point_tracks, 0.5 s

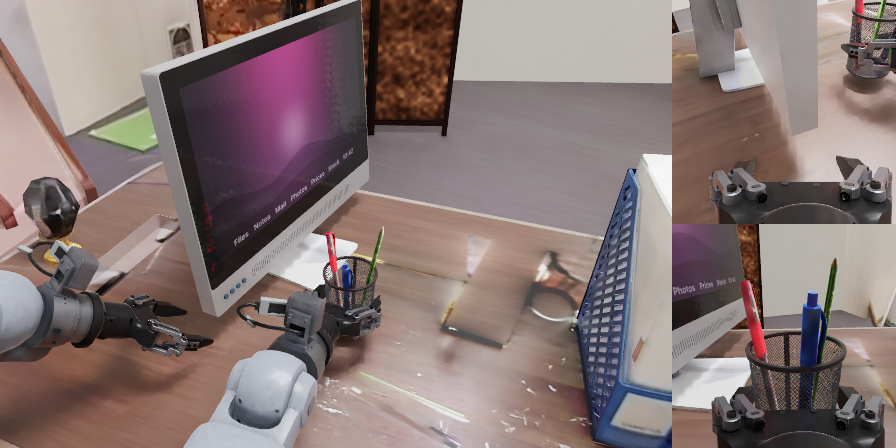R 31 110 866, 38 -29 88, 92 22 -32, 81. L -220 162 834, 60 21 77, 66 41 -63, 85. Camera 637, 0 -83 -55
0: (326.4, 324.9, 0.760)
1: (326.7, 283.7, 0.882)
2: (384.6, 299.6, 0.849)
10: (127.7, 321.5, 0.742)
11: (213.5, 345.3, 0.802)
12: (180.5, 309.7, 0.867)

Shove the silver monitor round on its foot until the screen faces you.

0: (326.4, 325.0, 0.760)
1: (328.1, 284.2, 0.881)
2: (382.9, 299.2, 0.850)
10: (157.9, 305.9, 0.770)
11: (236.1, 327.3, 0.835)
12: (207.0, 298.6, 0.891)
